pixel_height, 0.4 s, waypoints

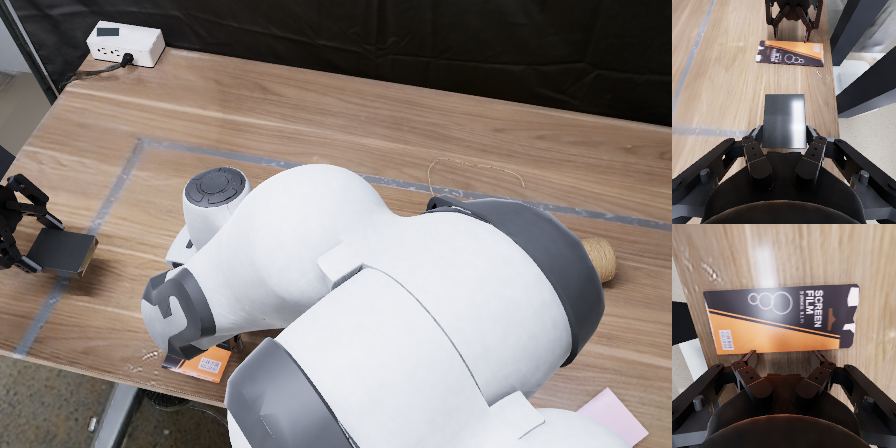R -137 869 436, 0 100 0, 32 0 95, 85. L -441 782 514, 49 86 -9, -18 1 -98, 65. Camera 879, 0 82 58, 100 0 0

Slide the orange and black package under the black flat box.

R213307010500500499501 L044246098500500500460
